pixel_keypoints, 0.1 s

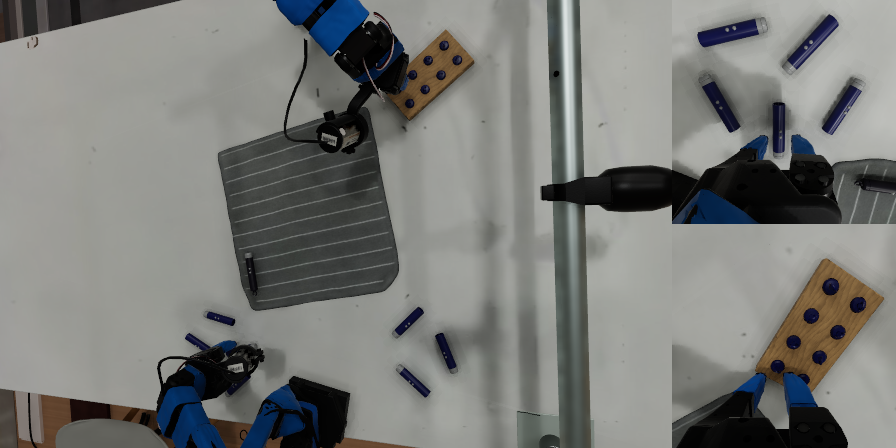R 83 -190 616, 34 -6 94, 89 34 -30, 15. L -170 211 749, 34 -6 94, -30 -95 4, 22. Camera 665, -34 6 -94

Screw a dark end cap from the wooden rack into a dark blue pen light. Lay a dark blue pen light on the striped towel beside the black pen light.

R539256507551289505573298507 L353729506396668505403709505
